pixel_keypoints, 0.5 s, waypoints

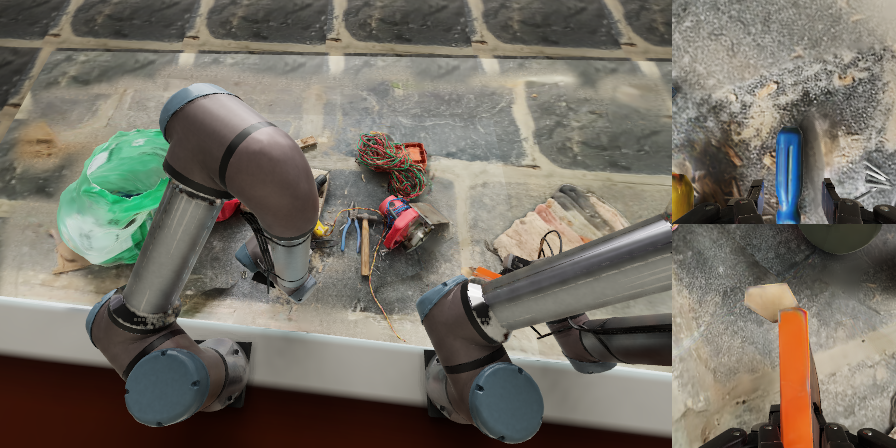R 513 181 913, -15 29 95, 42 -85 33, 27. L -140 94 1037, 1 37 93, -78 59 -22, 50. Camera 1067, -1 -36 -93

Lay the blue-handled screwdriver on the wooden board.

R685580519657590521658581512 L458525520454550517471531519
